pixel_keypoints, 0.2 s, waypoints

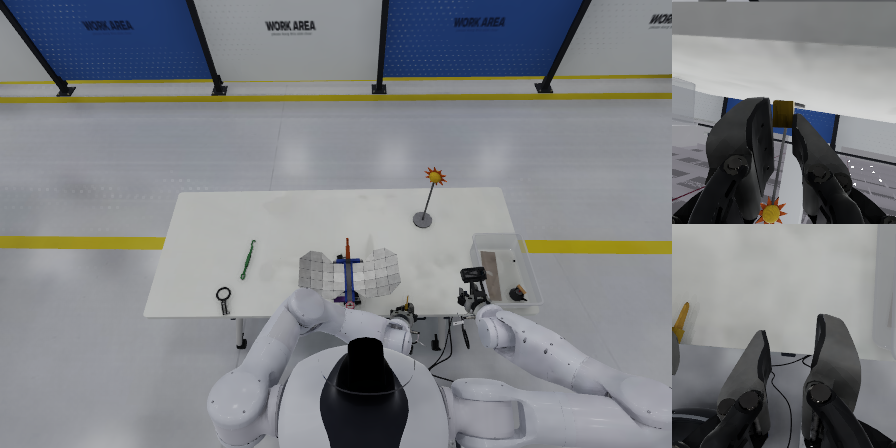R 418 214 1186, -7 -27 96, 99 -11 4, 28. L 253 306 1328, 34 -17 93, -94 -10 32, 11. Camera 1335, -3 -55 -84

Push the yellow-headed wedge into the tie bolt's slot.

R645626500620600500637597500 L564646500566624499572625501
